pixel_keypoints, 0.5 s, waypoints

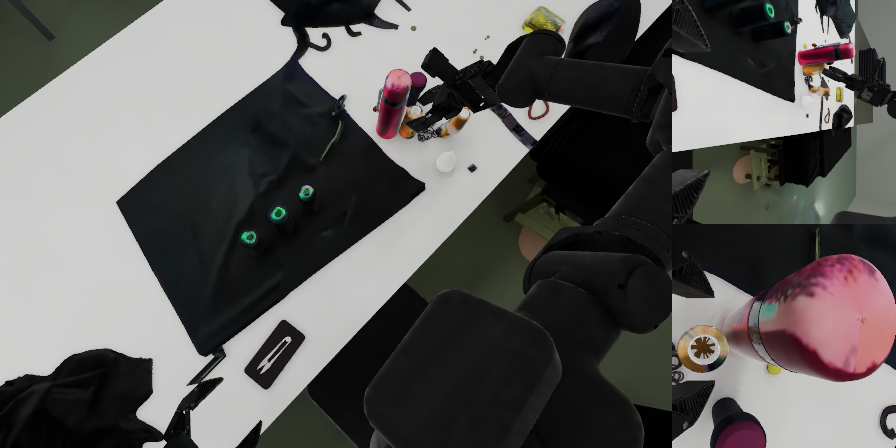R 215 -301 994, -45 1 89, 44 -87 23, 75. L -166 316 683, 63 -54 56, 73 66 -18, 100. Camera 994, 0 -26 -97

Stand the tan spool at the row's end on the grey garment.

R610317515574349519583326509 L356839500432790501390721499
